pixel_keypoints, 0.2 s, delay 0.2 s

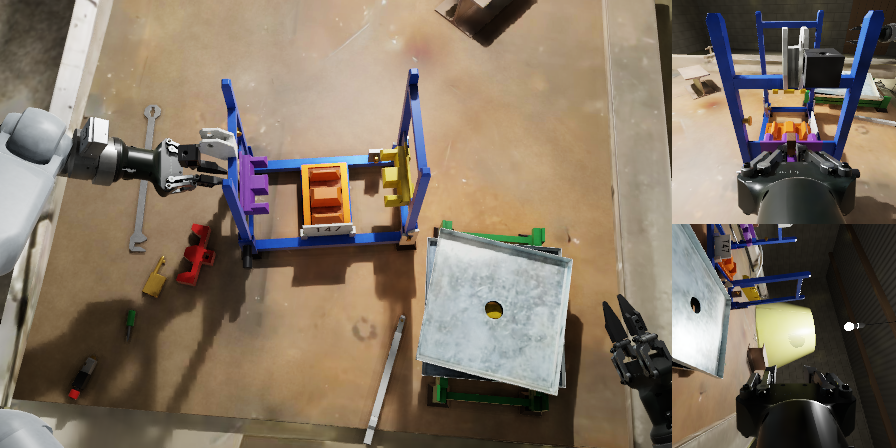R 404 119 926, -33 -89 30, 10 -35 -93, 41. L -182 -79 1069, 87 11 49, 7 94 -32, 14. Camera 1149, 0 -32 -95

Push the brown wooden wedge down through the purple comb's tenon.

R816741500765629502788613498 L321416503392454500392410506
